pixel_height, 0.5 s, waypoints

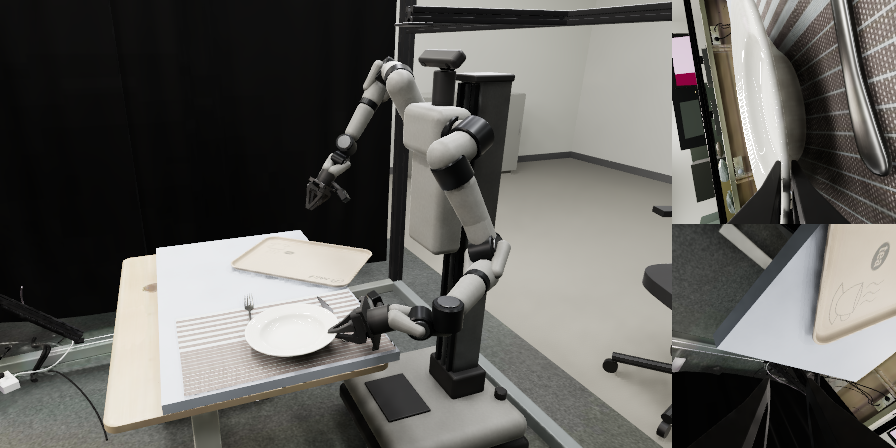R -89 517 1595, -49 84 -23, -34 -43 -84, 24. L -5 586 914, -91 38 17, 37 93 -5, 6. Camera 627, 0 34 94, 100 0 0

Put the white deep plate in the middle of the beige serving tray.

R310206110500500500501 L329296098499531501494
